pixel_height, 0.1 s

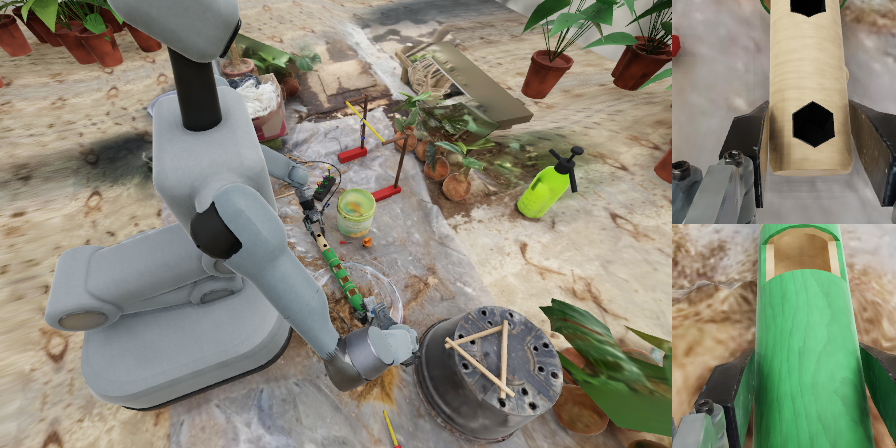R 91 1121 436, -34 68 64, 88 0 47, 52. L -73 1121 748, 31 72 -62, -88 -3 -47, 38. Camera 1149, 0 80 60, 100 0 0

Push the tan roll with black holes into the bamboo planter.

R359305028500500500459 L321240030500500499462
